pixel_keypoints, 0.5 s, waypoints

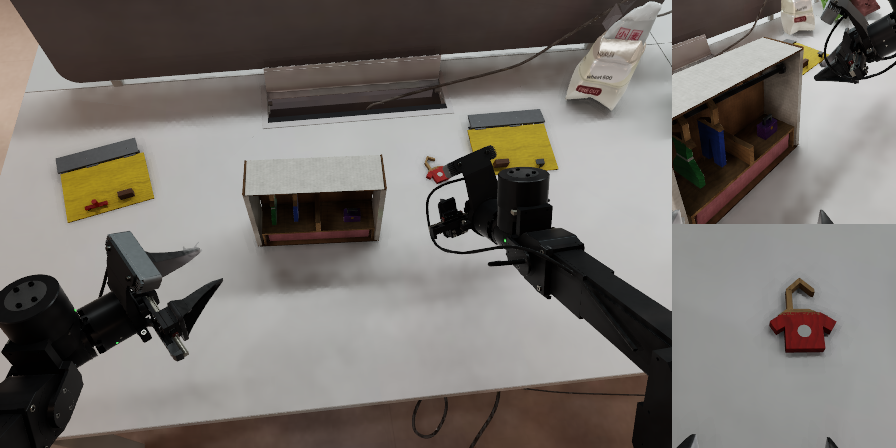R 204 -44 812, -26 -34 90, 93 -34 14, 48. L -169 58 611, 76 -45 46, 63 67 -39, 50. Camera 756, 0 -50 -87

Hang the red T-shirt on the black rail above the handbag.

R672462536610448528645426535 L274646500382601499351538501
